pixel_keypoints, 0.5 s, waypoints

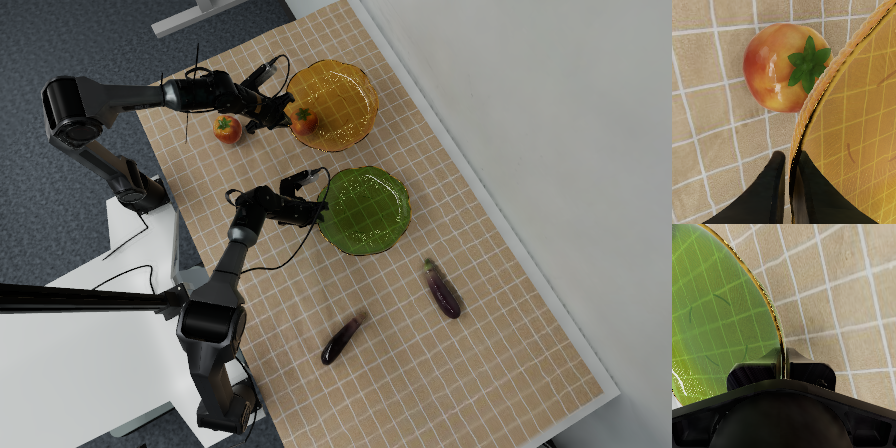R -45 -16 902, 54 14 83, -83 26 50, 4. L -129 -266 897, 46 1 89, 79 -45 -41, 3. Camera 942, 0 -23 -97

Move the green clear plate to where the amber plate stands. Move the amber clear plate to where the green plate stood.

R438445512472449516467453511 L413305458449318463445325460
